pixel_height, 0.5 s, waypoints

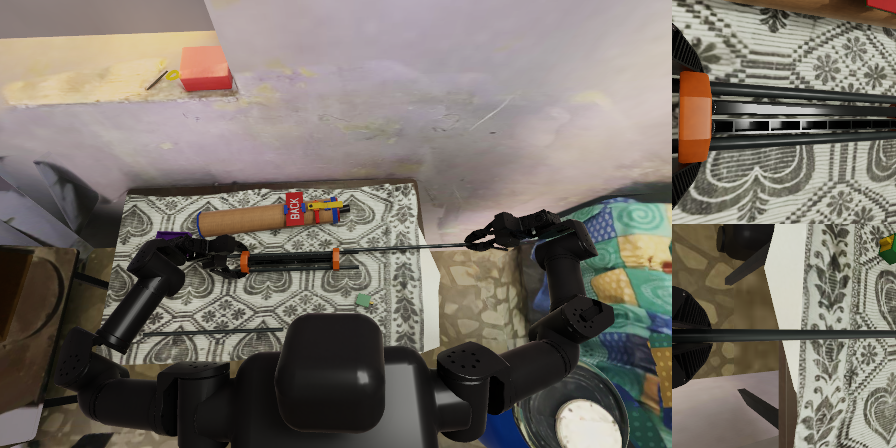R 422 1100 346, -62 78 -3, -5 0 100, 12. L -298 1123 290, 54 84 2, 3 0 -100, 68. Camera 1153, -1 94 35, 100 1 0

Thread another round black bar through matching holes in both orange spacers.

R470244053500500500488 L252263030500500500483
